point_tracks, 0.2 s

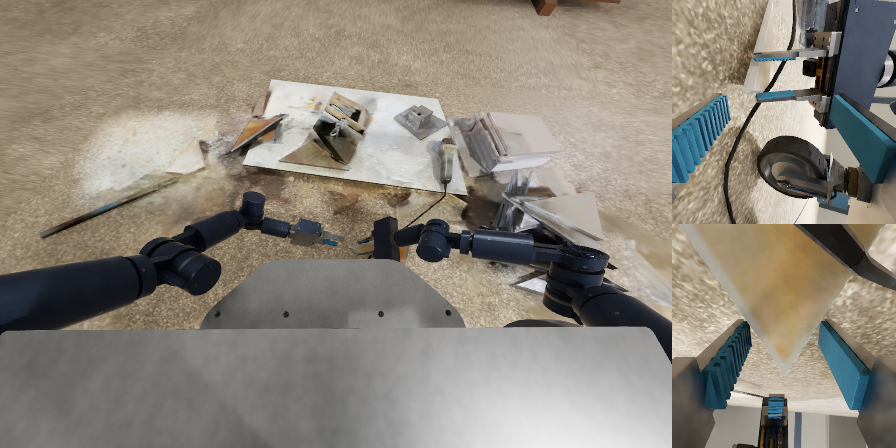R 98 94 836, -61 26 75, -4 93 -36, 42. L 4 63 790, 93 23 28, 34 -33 -88, 62. Base. Camera 879, 1 -44 -90
0: (385.7, 242.2, 0.746)
1: (361.4, 240.7, 0.847)
2: (361.4, 256.4, 0.825)
10: (305.0, 234.2, 0.756)
11: (341.2, 238.2, 0.753)
12: (333.4, 244.0, 0.826)
base: (0.000, 0.000, 0.000)

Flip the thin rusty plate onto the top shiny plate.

0: (388.8, 242.4, 0.739)
1: (362.9, 245.5, 0.830)
2: (362.9, 250.6, 0.823)
10: (305.0, 234.2, 0.756)
11: (341.2, 238.2, 0.754)
12: (333.4, 244.0, 0.825)
